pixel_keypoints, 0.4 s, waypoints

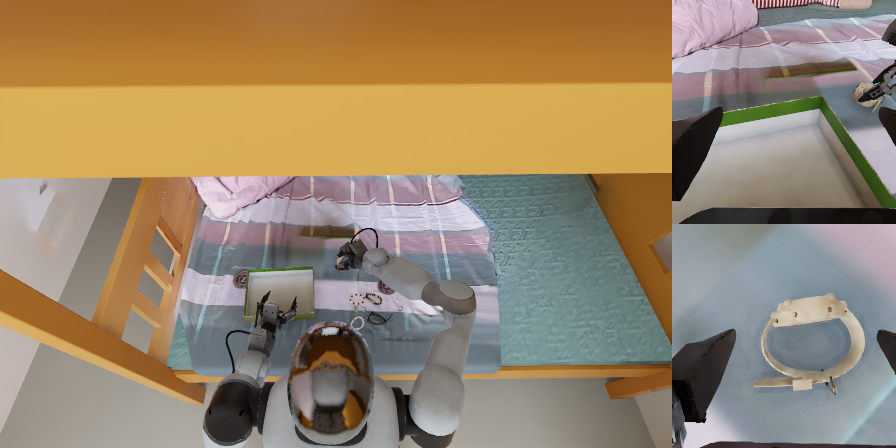R 29 160 1572, -39 9 92, 76 -54 37, 88. L -192 254 1307, 21 -62 75, 97 18 -13, 98. Camera 1428, 0 -55 -83

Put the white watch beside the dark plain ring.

R519555507501560512513547502
